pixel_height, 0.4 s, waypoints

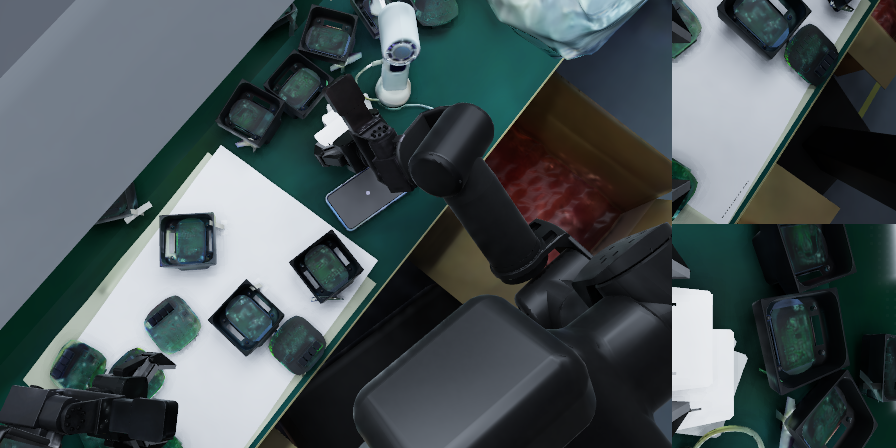R 9 1009 352, -36 81 46, 79 0 61, 86. L -244 911 -88, 42 91 -3, -7 0 -100, 94. Camera 1052, 0 98 19, 100 0 0

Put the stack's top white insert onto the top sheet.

R340134039500500500482 L167402140500500500499
